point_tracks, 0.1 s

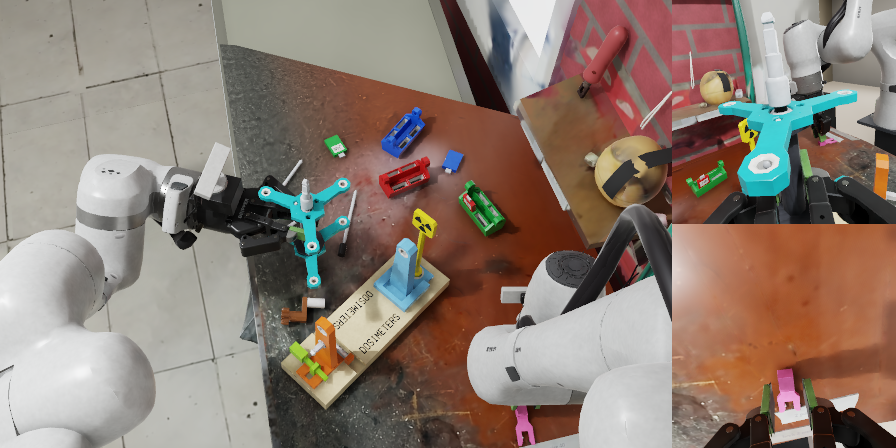R 291 271 1203, 1 64 77, 100 -6 4, 31. L -40 5 1150, 96 22 -14, -26 83 -50, 22. Camera 1208, 0 -51 -86
0: (539.3, 360.7, 1.111)
1: (508.2, 401.1, 1.202)
2: (541.1, 398.7, 1.204)
10: (231.6, 209.3, 1.167)
11: (304.5, 239.4, 1.140)
12: (312.7, 215.5, 1.161)

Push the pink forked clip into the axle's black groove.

0: (538.3, 364.0, 1.118)
1: (507.0, 403.8, 1.210)
2: (540.3, 401.7, 1.211)
10: (231.7, 209.3, 1.167)
11: (306.7, 233.1, 1.145)
12: (310.6, 221.7, 1.155)
